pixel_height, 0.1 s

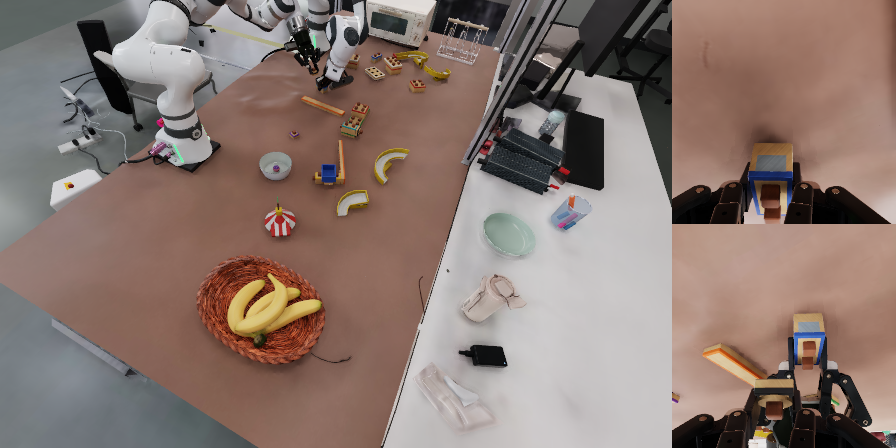R -56 752 1449, 41 70 -59, 81 2 58, 31. L -10 831 1443, -31 86 40, -80 0 -61, 32. Camera 851, 5 81 59, 100 -7 0

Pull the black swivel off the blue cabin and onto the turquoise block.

R314070098500500500470 L323087019500501500540
